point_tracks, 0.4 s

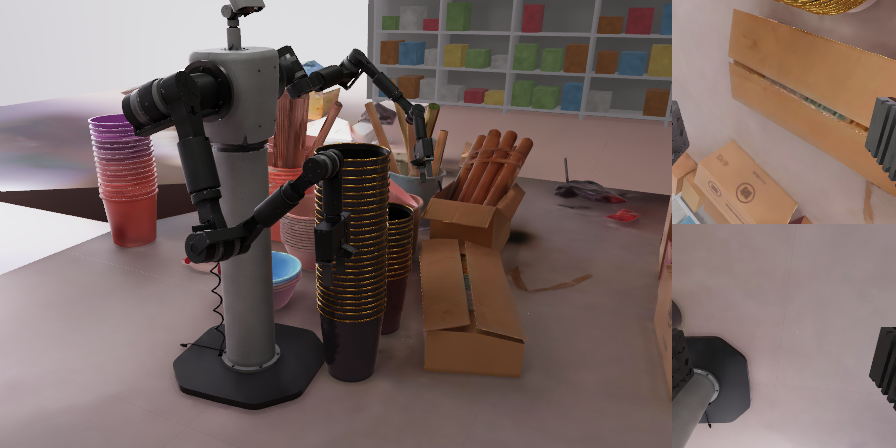R -5 123 1460, 2 95 32, -35 30 -88, 80. L 365 -191 2390, 10 98 -17, -14 19 97, 80. Camera 1252, 0 -94 -34
0: (333.1, 228.0, 1.422)
1: (341.0, 266.4, 1.505)
2: (326.5, 281.8, 1.416)
10: (422.7, 148.3, 2.411)
11: (422.8, 179.9, 2.438)
12: (430.0, 173.4, 2.341)

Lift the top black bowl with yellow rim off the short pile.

10: (419.4, 159.5, 2.366)
11: (410.7, 186.2, 2.442)
12: (407.4, 188.7, 2.347)
